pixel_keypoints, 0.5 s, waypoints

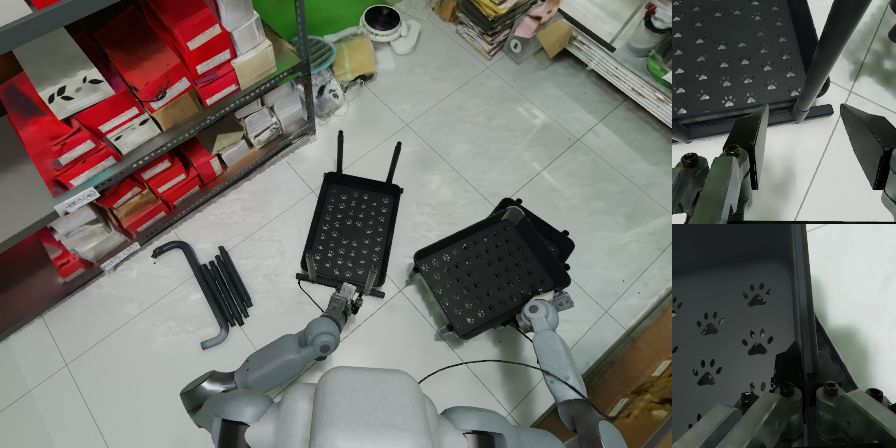R 725 256 1376, 48 -3 88, 43 88 -20, 2. L 60 220 1290, 33 -26 91, 91 34 -23, 46. Camera 1573, 1 -39 -92

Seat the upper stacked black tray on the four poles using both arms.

R699607473690585479694589482 L549620474567611475552597478
